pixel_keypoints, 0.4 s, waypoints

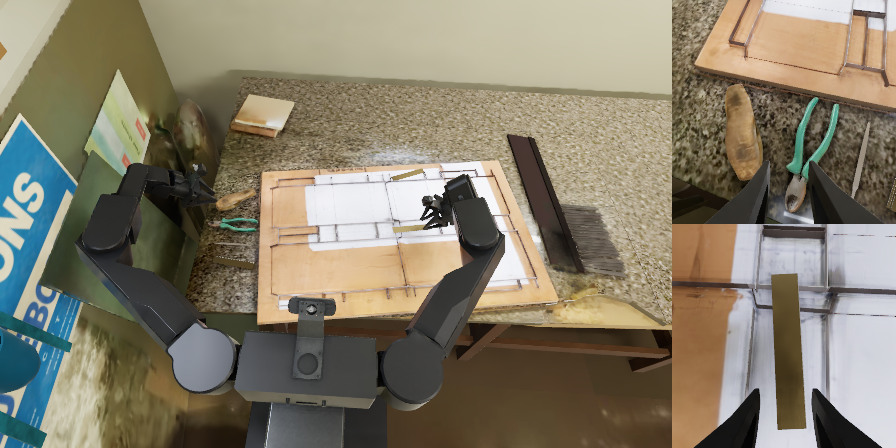R 300 -3 1265, -60 51 62, -13 -82 56, 36. L -395 -87 1196, 66 21 73, 32 79 -52, 27. Camera 1088, 2 -56 -83

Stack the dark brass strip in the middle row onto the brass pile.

R611473511587514507581491511 L341444500379470498376449502
